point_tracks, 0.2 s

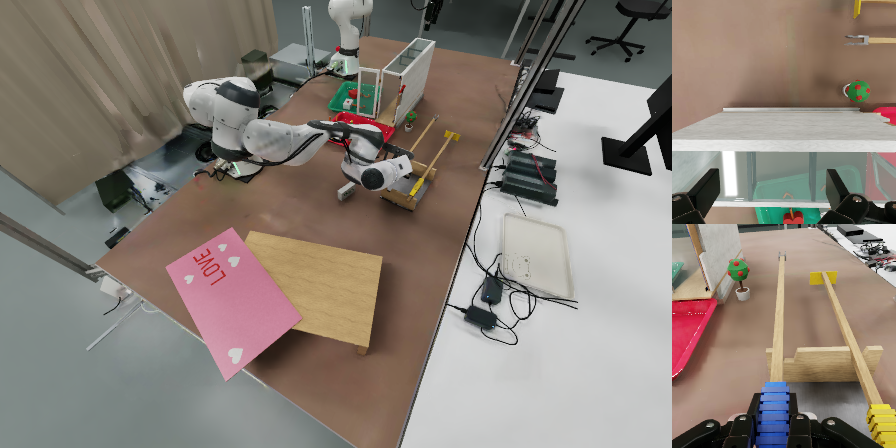R 265 -235 1114, 44 -28 85, 85 43 -30, 24. L 424 -887 1205, 2 58 81, -52 70 -49, 87. Camera 864, -2 -59 -81
0: (391.8, 170.7, 1.012)
1: (394.6, 165.7, 1.121)
2: (404.4, 169.6, 1.108)
10: (437.8, -6.8, 1.107)
11: (425.8, 31.5, 1.178)
12: (434.1, 23.4, 1.231)

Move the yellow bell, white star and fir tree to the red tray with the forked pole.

0: (394.0, 173.0, 1.022)
1: (399.5, 169.6, 1.128)
2: (403.9, 171.3, 1.121)
10: (437.8, -6.9, 1.107)
11: (425.8, 31.5, 1.178)
12: (434.1, 23.3, 1.231)
